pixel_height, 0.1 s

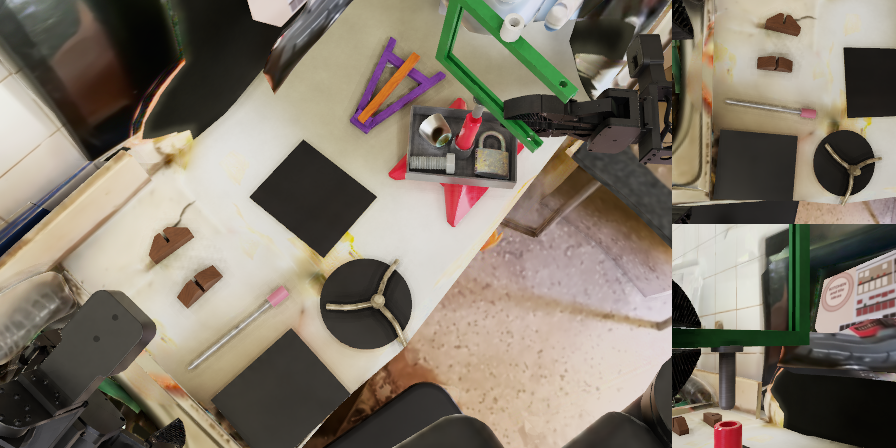R 230 820 421, -100 0 8, 0 100 0, 14. L -197 703 61, 19 94 28, 74 5 -67, 105. Camera 1040, 0 95 31, 100 0 0

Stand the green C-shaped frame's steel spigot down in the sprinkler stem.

R512114219500500500486 L138386337500500500500
